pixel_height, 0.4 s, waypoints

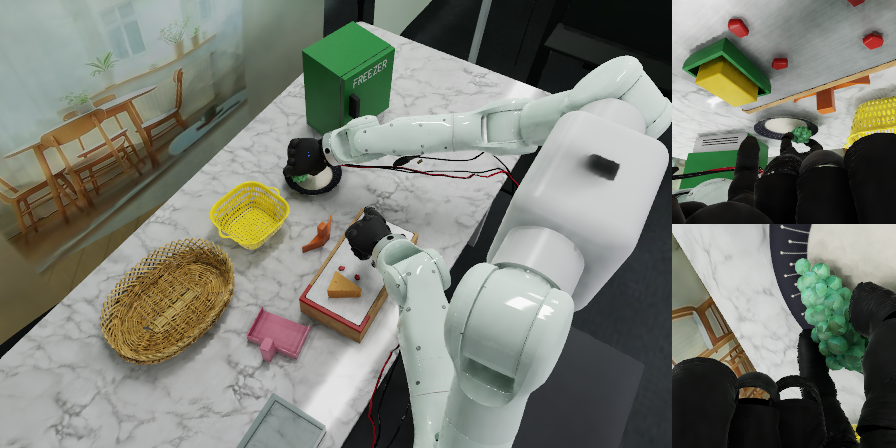R -92 1047 906, -10 97 24, 99 12 -8, 34, tips -1 -120 201, 0 -165 191, -10 -130 105, 7 -131 92, 23 -123 99. L 94 958 626, 29 88 37, -78 -1 63, 75, tips -54 98 207, -52 194 192, -21 130 100, -12 126 86, 11 123 92. Camera 1079, 0 82 57, 100 0 0

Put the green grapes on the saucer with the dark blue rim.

R301169033500500500514t495504501i497494502 L376240089499498500503t500500500
